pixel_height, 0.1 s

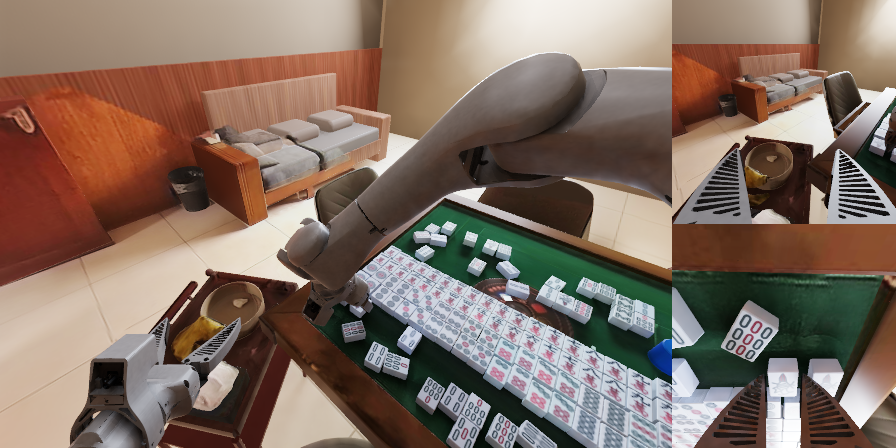R 65 580 450, 33 87 37, -74 0 67, 44. L -244 442 293, -3 37 93, 100 2 2, 119. Base. Camera 583, 0 59 81, 100 0 0

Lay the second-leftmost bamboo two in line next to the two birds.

R361300013500500500499 L202325141500500500499 B500500500
